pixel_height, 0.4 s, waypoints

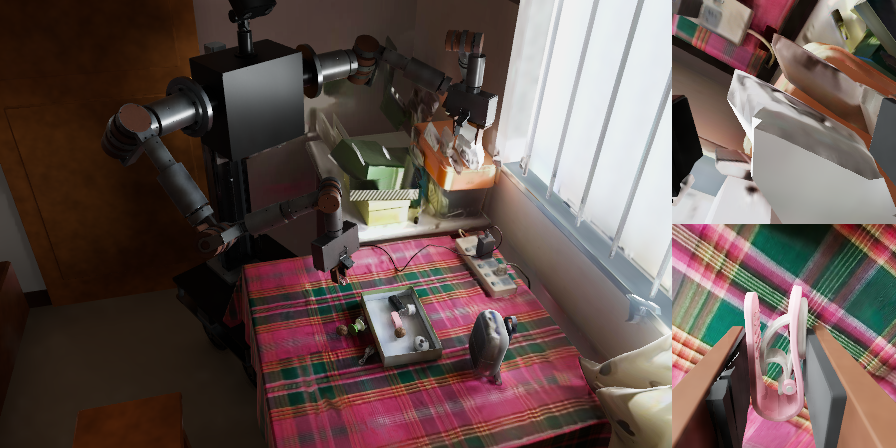R 8 1049 1270, 8 99 -7, -67 1 -74, 21. L 400 773 1608, 2 100 1, -69 0 72, 72. Camera 1117, 0 56 83, 100 0 0

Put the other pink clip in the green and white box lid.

R367287069498448495496 L467136344
